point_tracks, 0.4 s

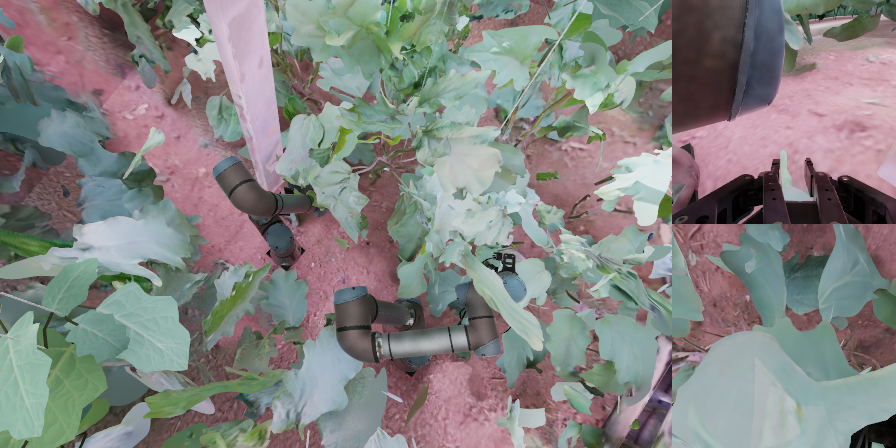R 604 184 1356, 33 -3 94, -77 -59 25, 88. L -311 -63 1871, -76 47 46, -27 -86 44, 30. Camera 1758, 0 -38 -92
0: (505.6, 280.0, 1.243)
1: (515.4, 283.8, 1.343)
2: (489.3, 265.4, 1.370)
10: (290.8, 199.4, 1.816)
11: (273.1, 207.2, 1.882)
12: (275.0, 215.6, 1.860)

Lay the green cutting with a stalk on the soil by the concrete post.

10: (290.4, 199.6, 1.817)
11: (272.4, 206.2, 1.886)
12: (274.9, 217.0, 1.857)
